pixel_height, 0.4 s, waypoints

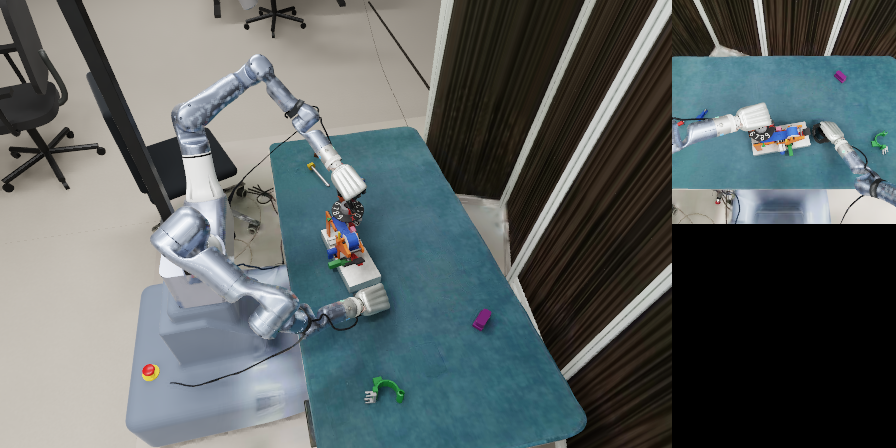R 80 1124 704, -32 53 78, 93 1 37, 0, tips -16 102 95, -37 108 127, -34 77 77, -48 82 64, -65 80 58. L 32 955 927, 0 100 -2, 51 -1 -86, 47, tips -4 94 122, 12 130 148, 13 82 71, 32 78 72, 49 80 66. Camera 1142, -1 75 67, 100 1 0

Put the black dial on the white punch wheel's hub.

R364293018500500500499i500500500m500500500 L348208180500500500453t500500500i500500500
